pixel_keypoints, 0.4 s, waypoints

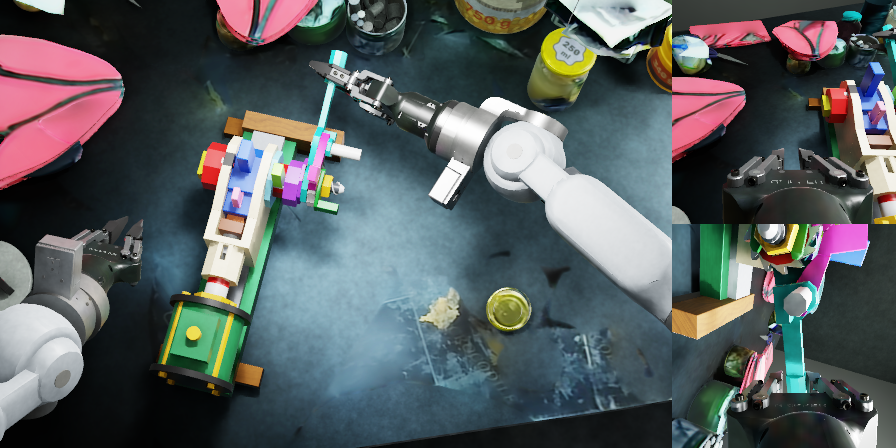R -20 -198 1245, -84 -43 32, -27 -17 -95, 27. L -250 -2 1181, 15 -44 89, 98 20 -7, 18. Camera 1278, 0 -31 -95

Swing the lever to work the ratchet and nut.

R566345562492336564486302576 L262568500310503500285494500
